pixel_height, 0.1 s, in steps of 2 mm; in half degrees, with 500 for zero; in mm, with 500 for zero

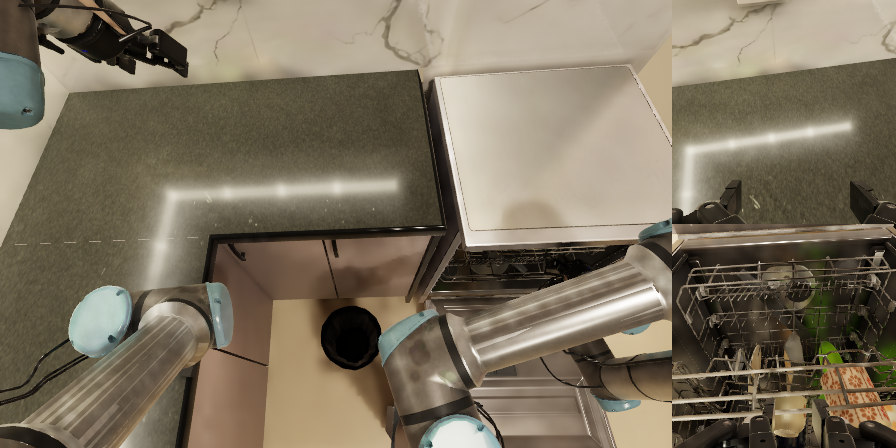R 573 1020 373, 0 70 71, -100 -4 4, 34. L -316 382 481, 6 89 46, 99 1 -15, 88. Camera 1662, -6 89 44, 100 7 0

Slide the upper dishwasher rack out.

R550246331503494495501
